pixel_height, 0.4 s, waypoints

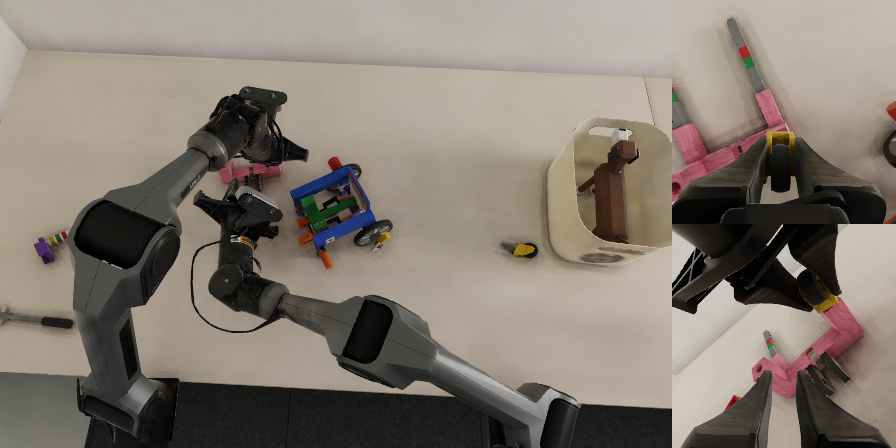R -177 806 393, -10 32 94, 74 66 -15, 16. L -121 796 460, 6 95 31, 97 2 -24, 19. Camera 878, 0 93 37, 100 0 0

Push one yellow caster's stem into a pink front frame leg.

R239188072500500500499 L271152084502500500481
